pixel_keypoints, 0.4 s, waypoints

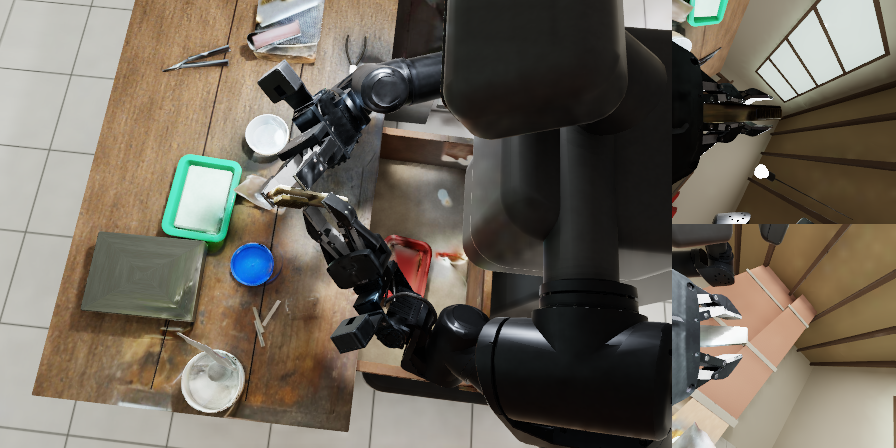R -66 -48 687, -31 60 -74, -75 33 58, 57. L -20 -22 732, -56 -79 -26, 75 -34 -57, 30. Camera 948, 0 -28 -96

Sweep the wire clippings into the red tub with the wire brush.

R481383500456443524446452477 L532573500491474512482482488
